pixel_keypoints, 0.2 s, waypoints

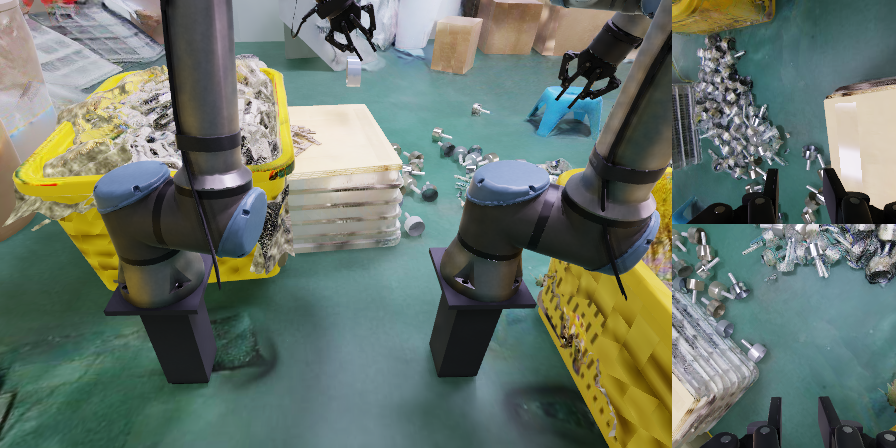R 545 -295 950, -26 59 76, 73 64 -25, 29. L 76 -434 1012, 56 66 50, -83 47 32, 35. Camera 844, 1 -80 -60

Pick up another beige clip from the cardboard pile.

R718209567669258553685281565 L504178500520254501540233499
